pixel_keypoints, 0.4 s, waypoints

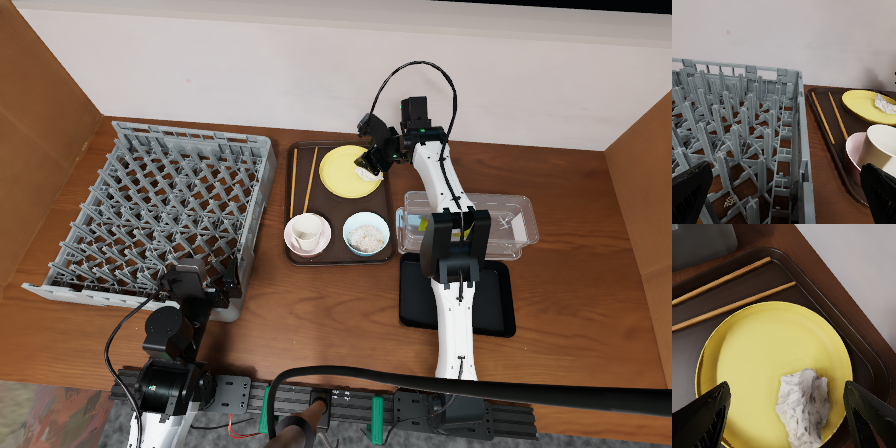R 79 -187 916, -59 -5 81, 55 -76 35, 70. L -255 76 715, 9 -80 59, 100 4 -9, 91. Camera 849, 1 -46 -89

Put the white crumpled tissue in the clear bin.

R558392536519417534539384538 L359637500404557500352553500
